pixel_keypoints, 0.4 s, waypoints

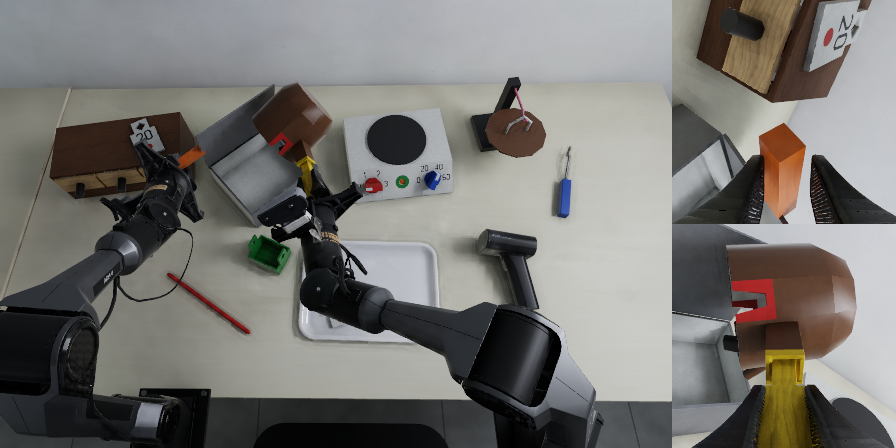R -44 -72 762, -15 -76 63, 82 -45 -35, 22. L -291 -106 833, -12 -51 85, -44 -74 -51, 27. Camera 855, -3 -41 -91

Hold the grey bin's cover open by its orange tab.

R476528513467447505474436509 L330459500336401502349428499
